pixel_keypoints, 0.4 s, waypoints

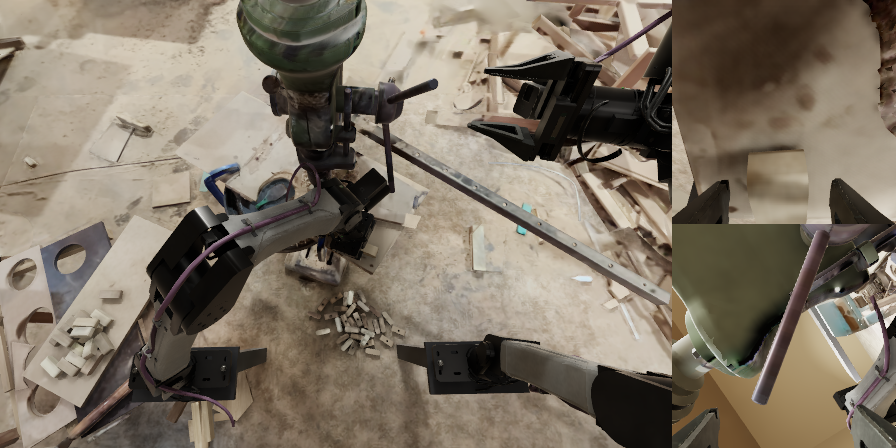R 185 -151 368, -93 -24 26, -4 80 60, 57. L 57 50 725, 27 40 88, 41 -87 27, 45. Camera 718, 1 -35 -94

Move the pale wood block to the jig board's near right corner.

R765338494663259492640365501 L509496439528507450515549446
